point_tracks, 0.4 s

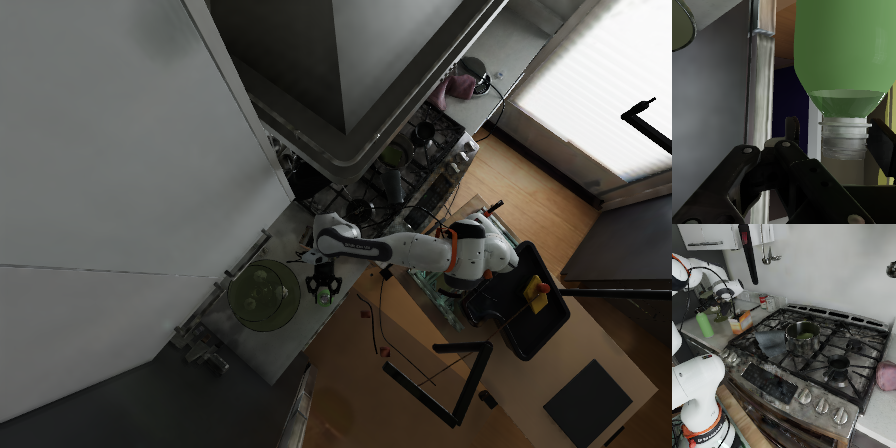R -49 294 1277, -3 98 21, 100 3 1, 51. Camera 1503, 0 -18 -98
0: (324.2, 271.1, 1.252)
1: (314.1, 300.5, 1.276)
2: (332.6, 301.0, 1.277)

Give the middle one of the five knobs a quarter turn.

0: (328.3, 262.4, 1.242)
1: (318.8, 291.5, 1.269)
2: (333.1, 292.9, 1.268)
